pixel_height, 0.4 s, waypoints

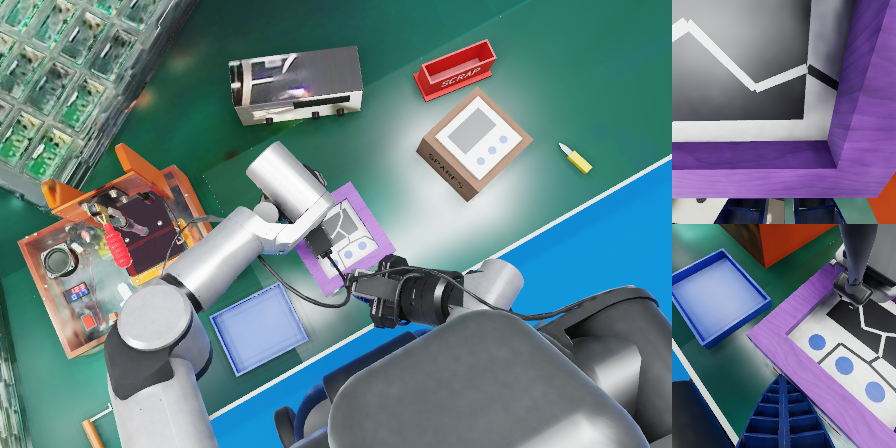R 30 1001 48, -65 74 13, 20 0 98, 0. L -85 1016 213, -9 99 14, -83 0 -56, 17. Camera 1071, 0 99 16, 100 0 0

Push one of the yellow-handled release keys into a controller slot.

R353286071500500500500 L292202055500500501483
